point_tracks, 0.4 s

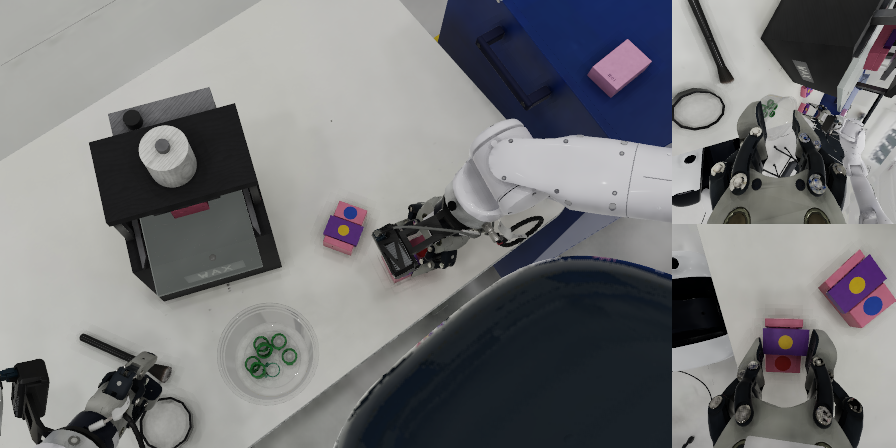R 107 45 1062, -45 48 75, -44 -85 28, 56. L -238 180 896, 27 -46 85, 29 -80 -53, 32. Camera 1052, 0 -31 -95
0: (455.2, 215.1, 0.972)
1: (420.6, 277.0, 1.052)
2: (396.4, 232.4, 1.073)
10: (92.1, 436.0, 0.795)
11: (149.0, 353.3, 0.882)
12: (142.6, 382.1, 0.910)

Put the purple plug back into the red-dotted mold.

0: (455.7, 217.2, 0.976)
1: (419.5, 274.1, 1.058)
2: (400.3, 239.1, 1.075)
10: (135.7, 424.1, 0.828)
11: (183.5, 326.6, 0.857)
12: (188.4, 339.5, 0.903)
